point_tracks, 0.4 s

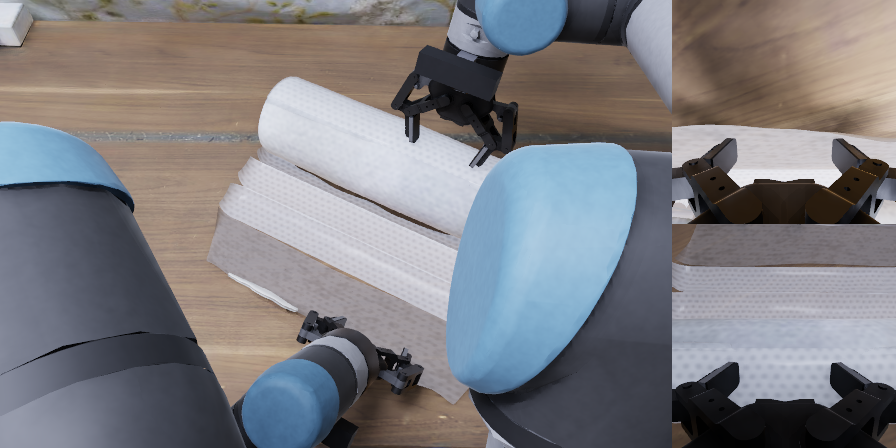R 140 -92 845, -16 75 64, -88 -41 26, 85. L 46 149 826, 31 -4 95, -87 -41 26, 85. Camera 790, 0 -53 -85
0: (469.5, 71.1, 0.768)
1: (479.8, 169.1, 0.832)
2: (406.4, 138.7, 0.858)
10: (344.0, 363.0, 0.712)
11: (336.1, 321.3, 0.840)
12: (408.7, 358.7, 0.812)

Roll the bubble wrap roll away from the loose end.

0: (481.1, 58.0, 0.793)
1: (490.2, 154.4, 0.856)
2: (418.6, 125.3, 0.883)
10: (343.7, 363.5, 0.713)
11: (335.4, 322.4, 0.841)
12: (407.8, 359.8, 0.813)
